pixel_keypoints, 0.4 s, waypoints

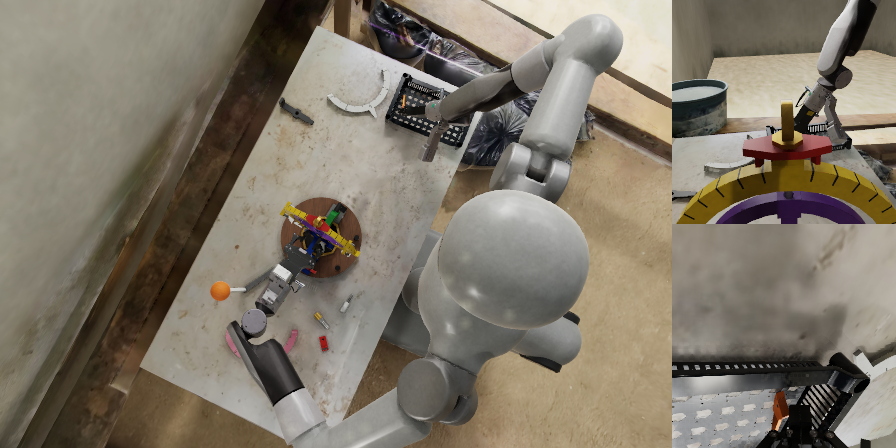R 220 -349 1448, -44 -16 88, -89 -3 -45, 0. L -64 41 1188, 51 -77 38, 85 53 -7, 29. Camera 1434, 0 -13 -99

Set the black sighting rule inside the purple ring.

R588333514568337513563335513 L450580500484532500466515500
